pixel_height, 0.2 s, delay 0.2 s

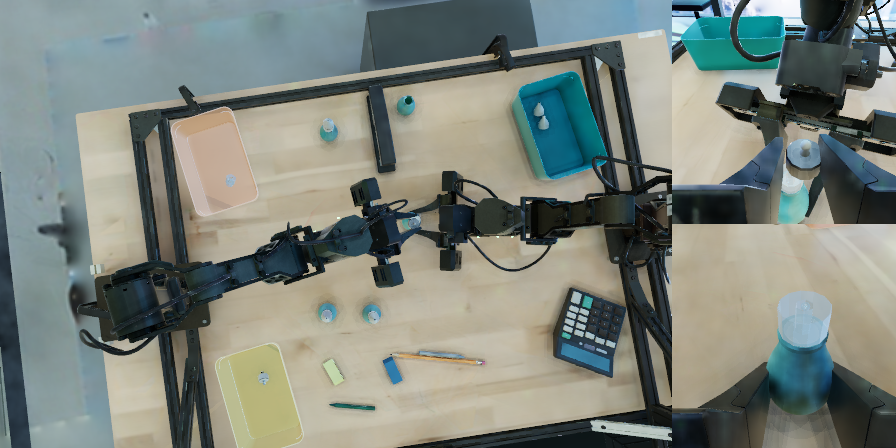R 154 983 67, -88 47 4, 4 0 100, 28. L 133 892 55, 89 40 24, 26 2 -97, 19. Camera 1009, 0 100 6, 100 0 0

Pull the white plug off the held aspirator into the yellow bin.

R415221025500500500487 L389249122499524510487
